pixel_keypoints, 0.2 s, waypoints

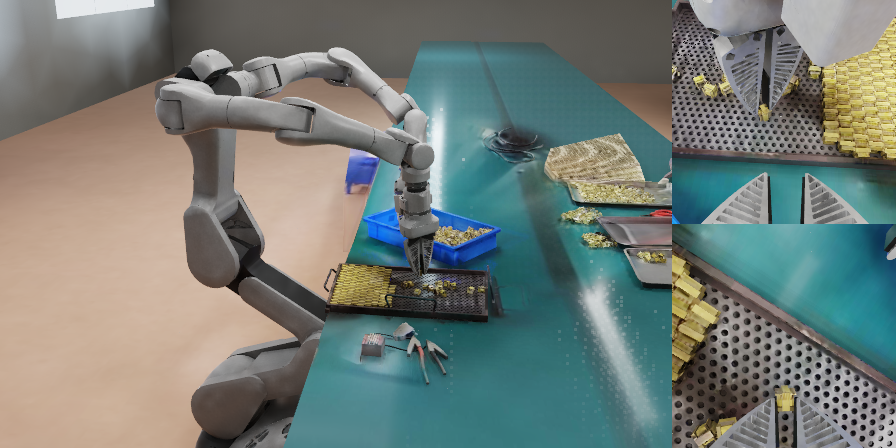R 230 126 1916, 9 91 40, 90 -24 35, 11. L 211 24 2007, -8 96 -26, -100 -6 8, 23. Camera 815, 0 -94 -34

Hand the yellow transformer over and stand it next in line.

R577504487580563494587558490 L575453500565512500583513500
